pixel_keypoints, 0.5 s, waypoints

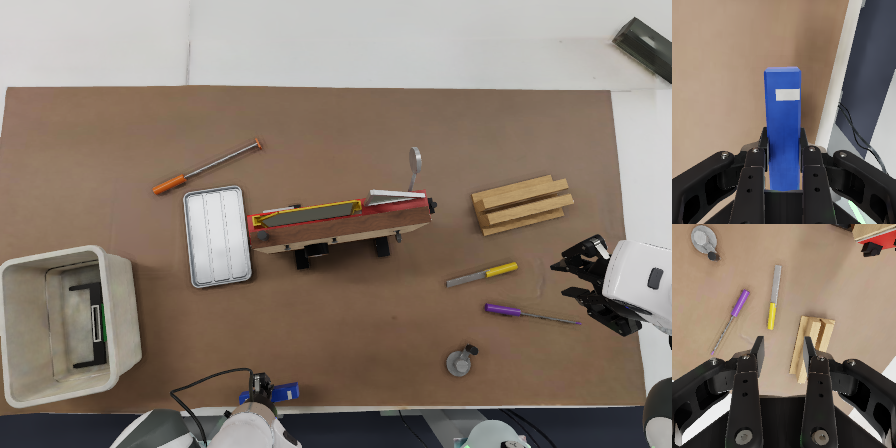R 359 86 554, -6 5 100, -40 -92 3, 39. L -145 372 770, -1 14 99, 15 98 -14, 27. Camera 885, 3 -13 -99

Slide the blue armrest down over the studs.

R797597500737610500719554500 L443786429447716440445704421
